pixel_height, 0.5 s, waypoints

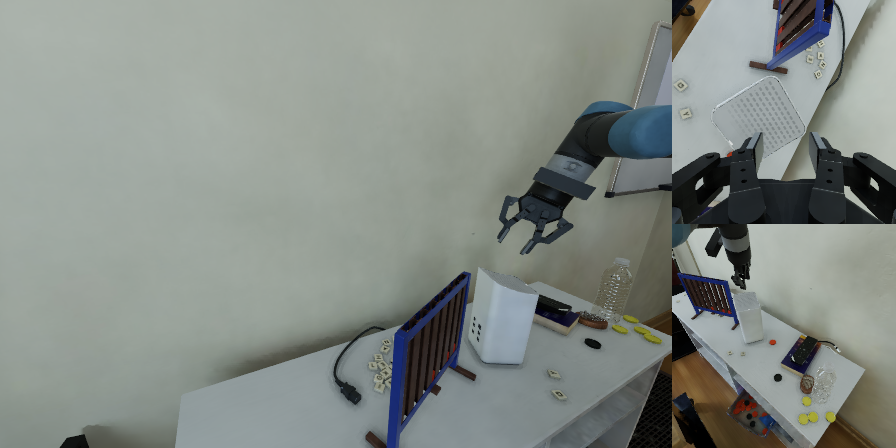R 404 209 571, -39 92 9, -75 -37 55, 41. Camera 503, 0 28 96, 100 0 0

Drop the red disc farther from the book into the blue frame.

R522248248553416490501
